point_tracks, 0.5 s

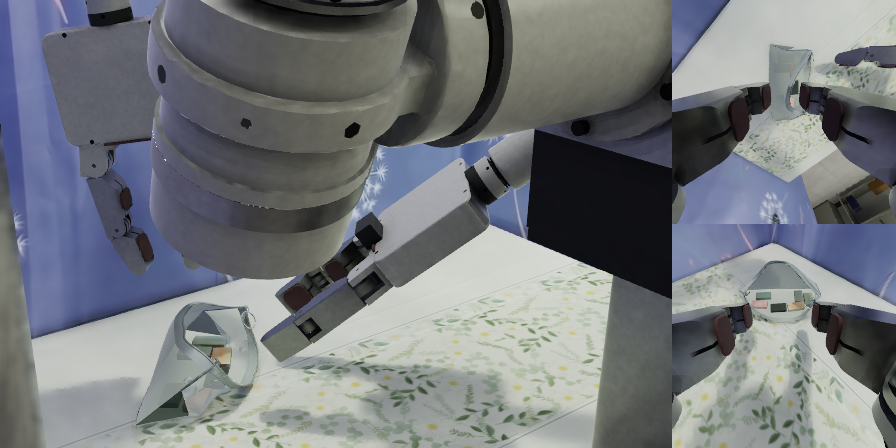R -63 117 1067, -78 56 29, 10 -34 94, 101. L -199 43 1054, 14 92 36, 98 -9 -16, 56. Camera 582, 0 -93 -37
0: (362.0, 267.4, 1.033)
1: (275.2, 344.8, 1.011)
2: (291.0, 300.5, 1.124)
10: (147.0, 164.4, 1.011)
11: (199.6, 257.3, 1.048)
12: (138.8, 262.7, 1.060)

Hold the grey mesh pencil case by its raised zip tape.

0: (361.9, 268.6, 1.030)
1: (274.7, 346.1, 1.008)
2: (291.0, 301.6, 1.121)
10: (147.0, 164.4, 1.011)
11: (202.7, 257.0, 1.047)
12: (135.8, 262.9, 1.061)
